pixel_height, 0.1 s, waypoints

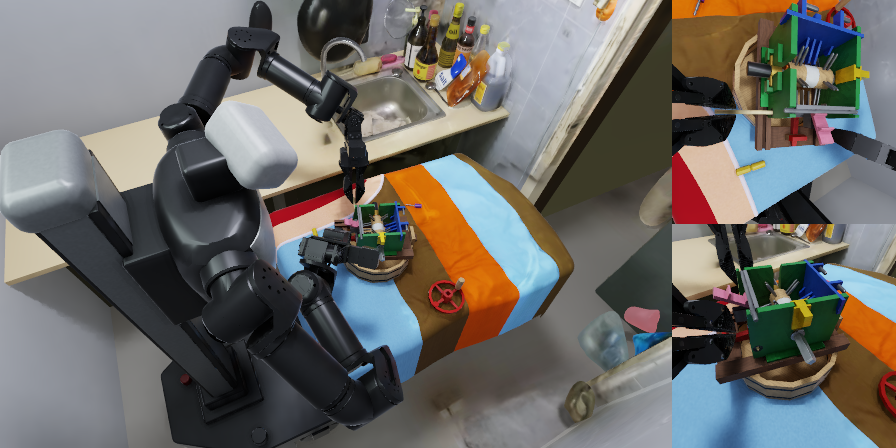R 30 994 638, 28 75 60, -17 65 -74, 0. L 52 1011 796, 3 87 -49, -100 0 -6, 5. Camera 1146, 0 82 57, 100 0 0

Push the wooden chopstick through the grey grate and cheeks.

R348240152500500500500 L354200136499502499497
